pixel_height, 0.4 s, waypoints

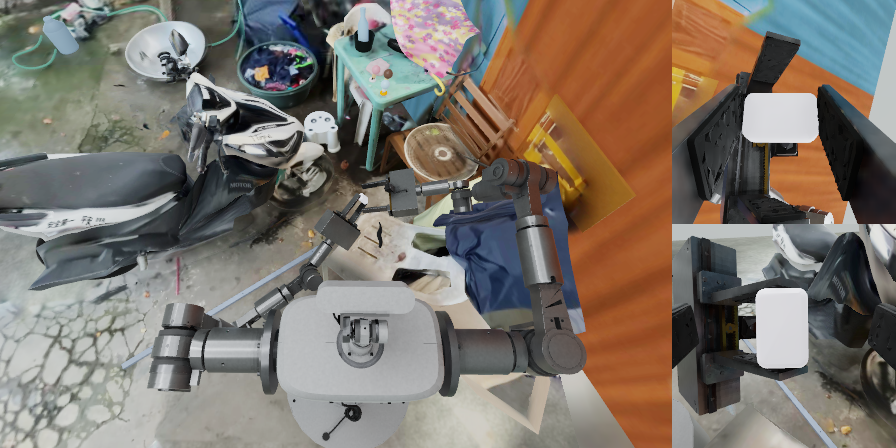R 96 1043 660, -96 27 1, 2 4 100, 94. L 78 1054 658, 60 -41 69, -59 -81 3, 38. Camera 1843, -1 88 47, 100 1 0

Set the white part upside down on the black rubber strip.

R366198800500500500460 L361201788499500500462
